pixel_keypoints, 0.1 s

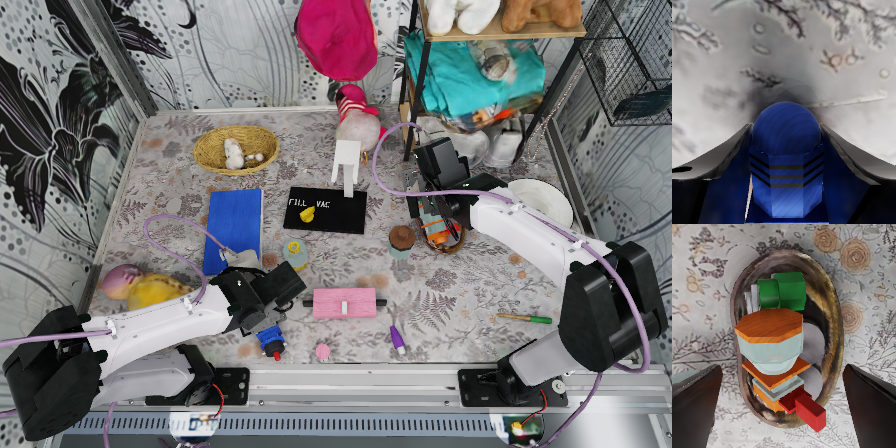R 218 -53 868, 10 -23 97, 97 -21 -15, 82. L -154 199 854, -13 11 99, 92 -35 16, 42. Camera 852, -3 -50 -86

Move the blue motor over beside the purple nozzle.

R611479497579469497623455498 L425650496433636492425641500
